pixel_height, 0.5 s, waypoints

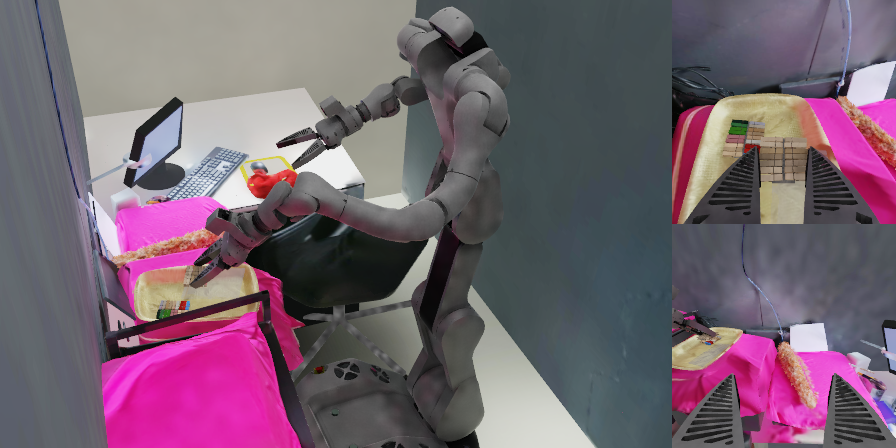R -142 1070 1919, -86 36 -36, -39 -1 92, 119. L -347 1168 1488, -70 70 9, -1 -14 99, 63. Base. Camera 1276, 0 56 83, 100 0 0

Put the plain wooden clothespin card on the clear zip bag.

R287155206500500500499 L219275073515501499495 B500500500
